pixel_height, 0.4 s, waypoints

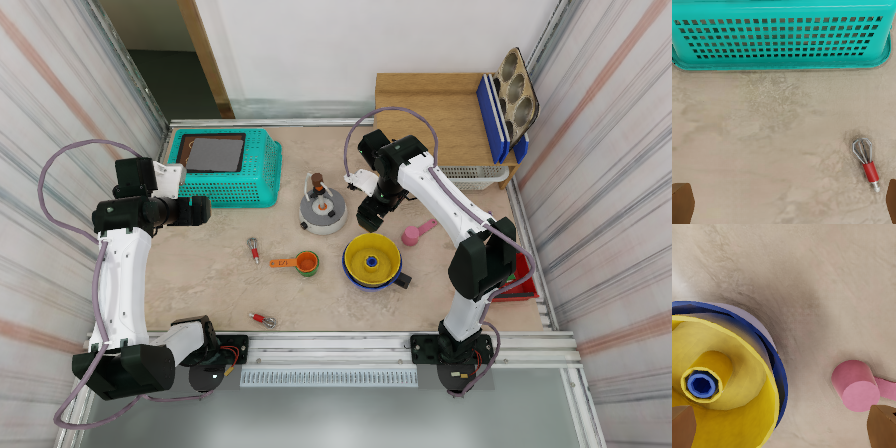R 97 788 462, -10 99 5, 61 2 79, 73. L -359 721 440, 0 83 56, 100 0 0, 82. Camera 960, -1 88 48, 100 1 0

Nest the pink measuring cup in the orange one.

R400216149494519492499 L184209239500500500501
